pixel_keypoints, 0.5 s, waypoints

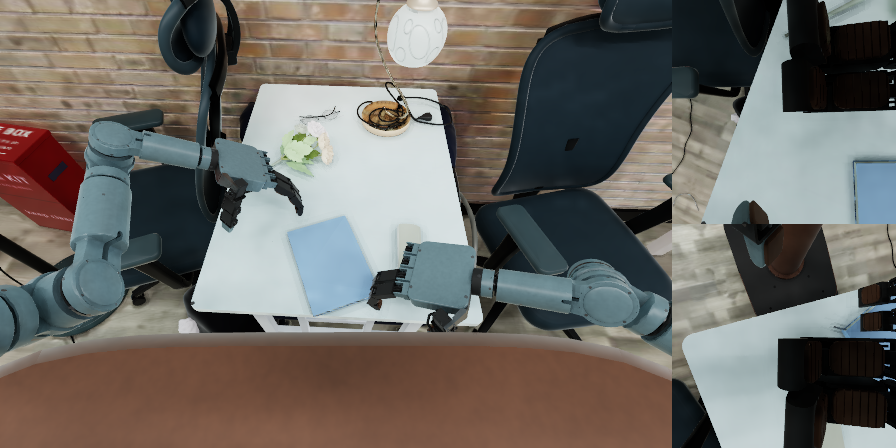R 144 164 591, 23 67 71, 66 42 -62, 94, tips -76 -59 118, -101 -165 116, -78 -180 112, -14 -81 62, 5 -92 53. L -187 -24 700, -42 71 56, 64 -21 74, 145, tips -82 47 121, -117 208 89, -91 220 84, -12 82 61, 8 92 53. Base. Head 0 56. Camera 640, 0 -57 -83

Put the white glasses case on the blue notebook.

R589535563558556558610603597r500500500 L406430463426485473353511465t501500500i500500500m500500500l500500499 B500500499
